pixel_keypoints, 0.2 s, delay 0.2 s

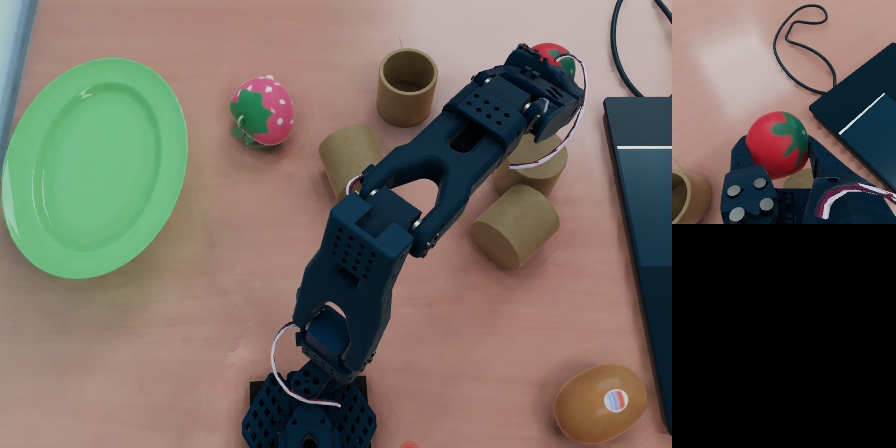R 190 -132 670, 49 -26 83, 77 57 -28, 42. Camera 650, 0 -45 -89

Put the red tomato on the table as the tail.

R625277663638209626678234639
